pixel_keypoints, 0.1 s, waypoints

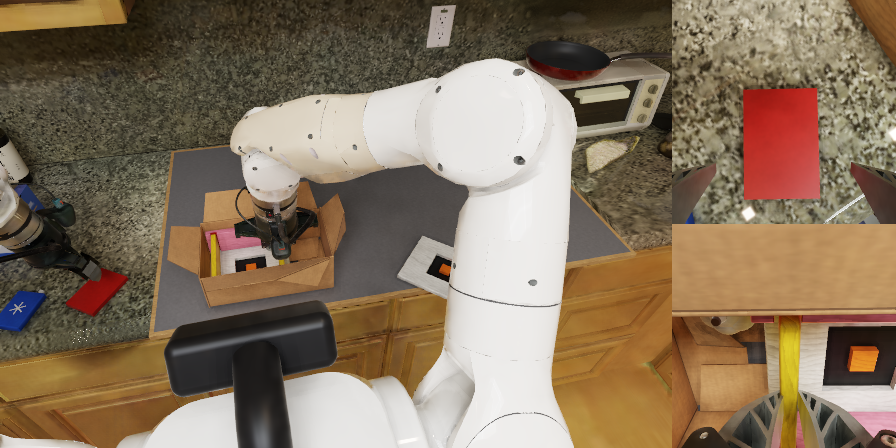R -110 42 832, -6 52 85, -98 13 -15, 10. L -504 96 842, 10 53 84, 92 26 -28, 84. Camera 735, 0 -72 -69

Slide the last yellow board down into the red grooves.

R439481502448530500438533502 L202528499266586499224561500
